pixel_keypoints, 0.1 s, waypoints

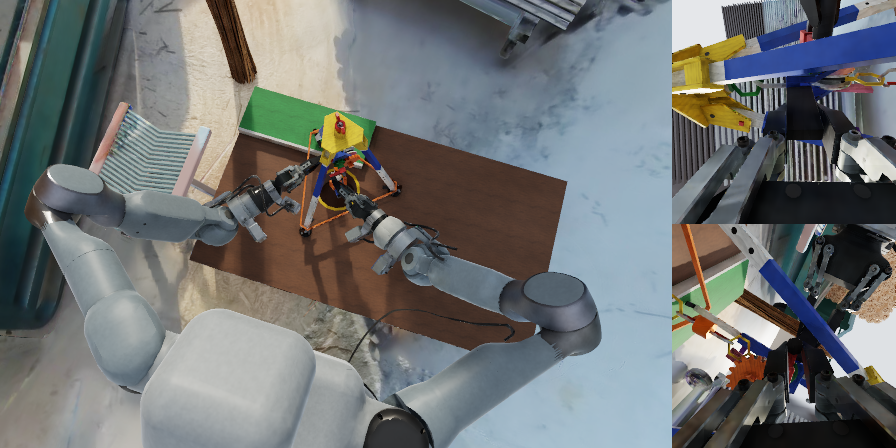R 1 -101 1198, -68 -66 32, -48 7 -87, 13. L -42 -158 1195, 83 -55 6, 2 13 99, 24. Camera 1541, 0 -24 -97

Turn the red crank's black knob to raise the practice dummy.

R536487512505439507501439516 L442445499483406490483403510
